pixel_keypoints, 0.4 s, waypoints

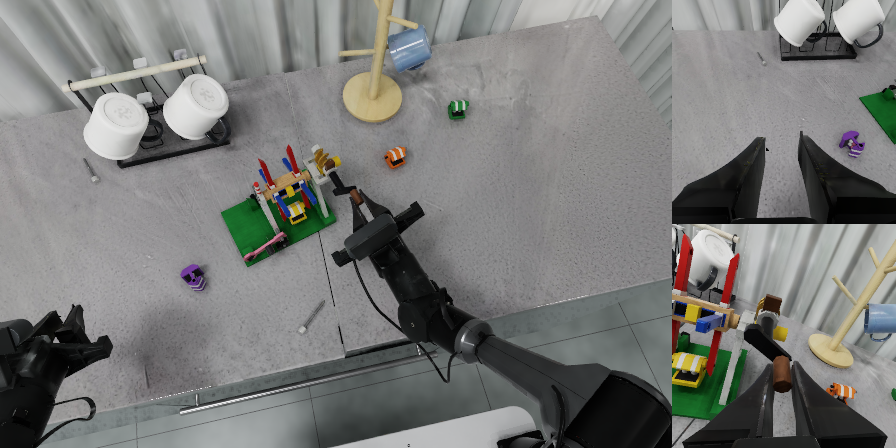R 39 -38 716, -42 -75 51, 83 -55 -13, 13. L -366 129 581, -16 -51 84, 98 -20 7, 25. Camera 759, -1 -40 -92

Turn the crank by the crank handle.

R558551500512477500535454497 L179723513236615514199629512
